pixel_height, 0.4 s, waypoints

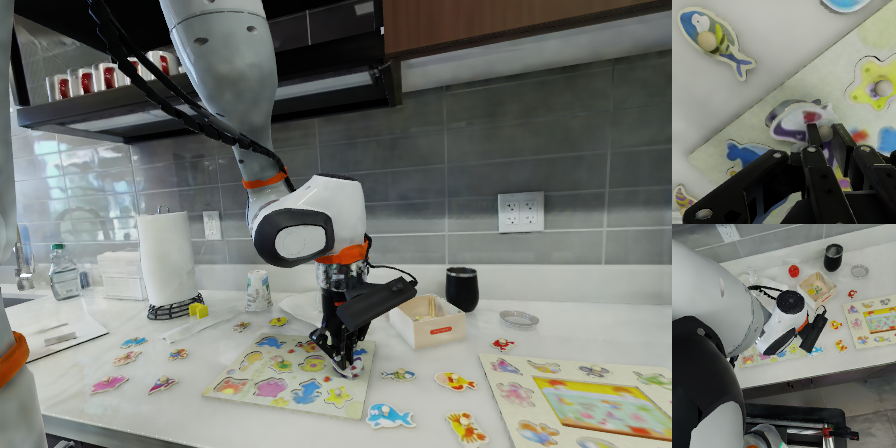R -4 310 483, -2 98 18, -81 9 -58, 12. Camera 352, -1 11 99, 100 7 0

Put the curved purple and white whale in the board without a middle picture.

R346359034501498501488
